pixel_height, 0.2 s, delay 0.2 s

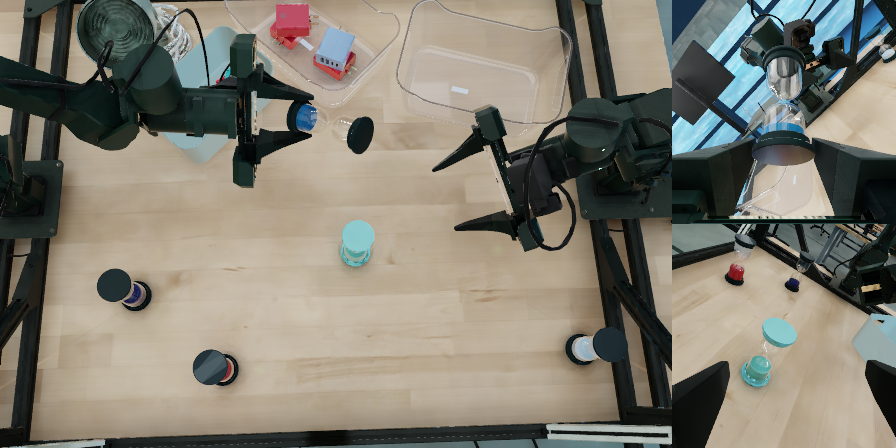R 158 737 246, -91 34 -25, -38 -41 83, 79. L -36 693 338, 100 6 -2, -6 71 -70, 46. Camera 909, 1 96 27, 100 -1 0

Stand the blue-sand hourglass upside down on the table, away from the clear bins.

R452197172500500500501 L318124211511501507454
